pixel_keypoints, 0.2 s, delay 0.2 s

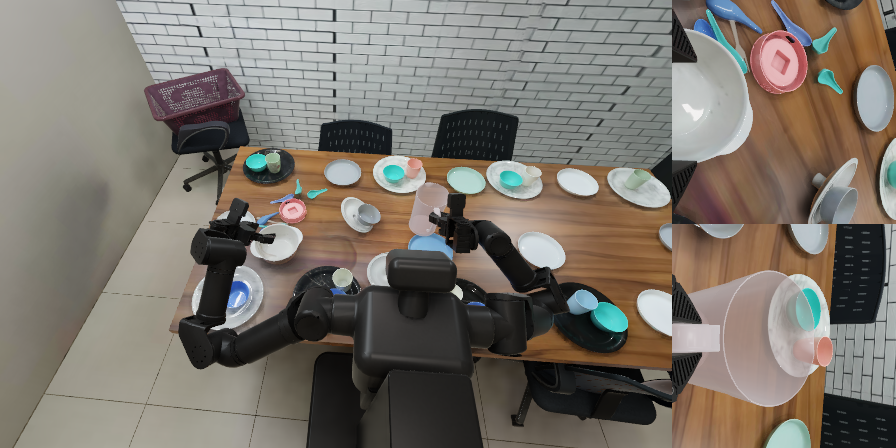R 387 -32 1208, -4 -27 96, 100 -5 3, 21. L -262 29 1164, 35 0 94, 84 45 -31, 75. Camera 1187, 0 -60 -80

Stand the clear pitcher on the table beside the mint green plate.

R611497508604485508609486505 L421484561444498558431485553
